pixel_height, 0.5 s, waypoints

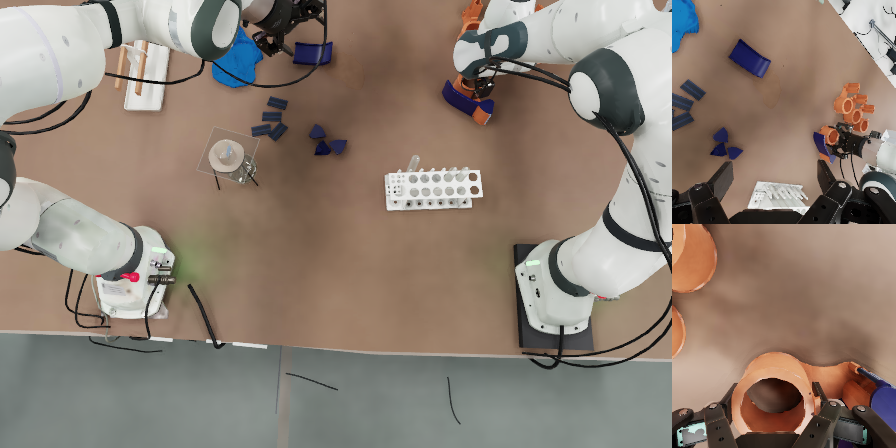R 370 1128 692, 0 100 -1, 29 -1 -96, 78. L -65 818 615, 46 86 21, 76 -50 41, 88. Camera 1154, -1 97 25, 100 1 0

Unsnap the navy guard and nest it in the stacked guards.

R472070097500500500460 L308037336500500500500
